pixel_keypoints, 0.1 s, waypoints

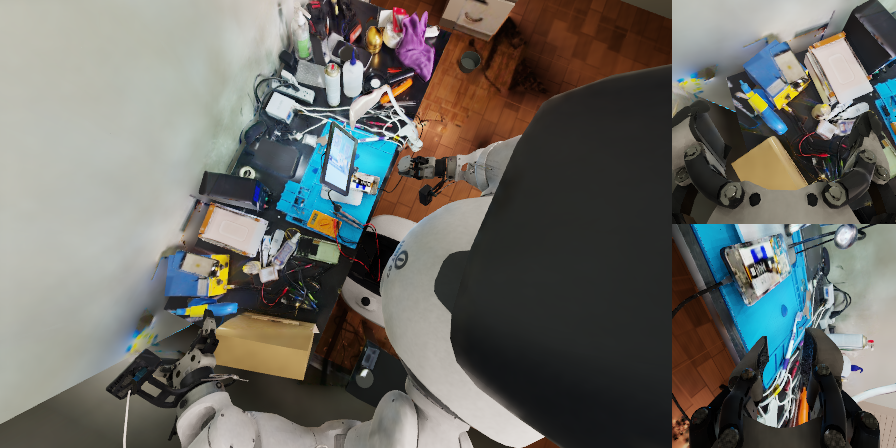R 227 -194 821, -92 -6 40, -33 -47 -82, 32. L -336 242 521, -61 -48 64, 67 -73 9, 120. Camera 895, 0 -11 -99

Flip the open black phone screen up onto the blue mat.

R599425525563430516562421525
